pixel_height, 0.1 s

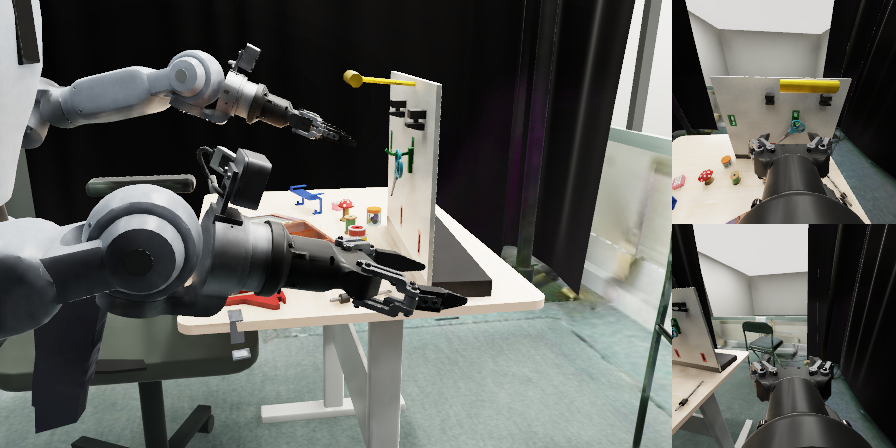R 106 235 551, 92 26 30, 31 1 -95, 90. L 28 173 1055, 93 37 4, 7 -6 -100, 90. Camera 406, 0 30 95, 100 0 0

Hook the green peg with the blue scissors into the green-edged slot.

L362142235504499500500
